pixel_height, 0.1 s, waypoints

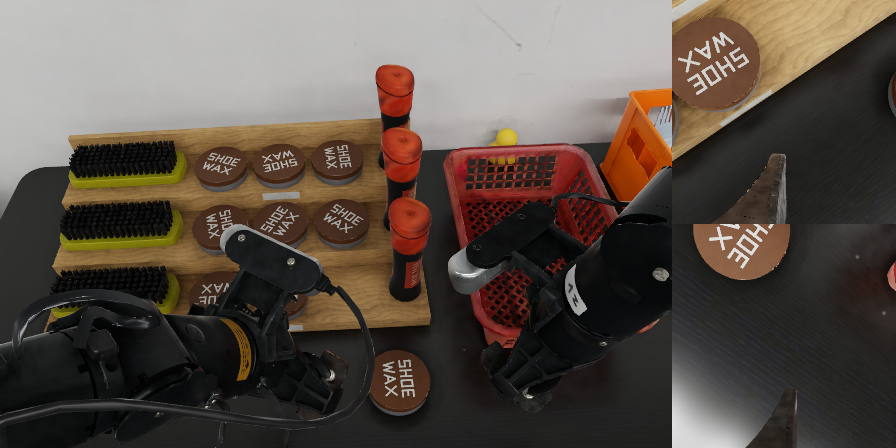R 152 449 237, -9 98 20, 79 -5 62, 82. L -56 463 251, 32 83 46, 83 0 -56, 82. Camera 569, -3 75 66, 100 4 0

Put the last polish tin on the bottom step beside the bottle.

R601358130501499501501 L357347096501503500501
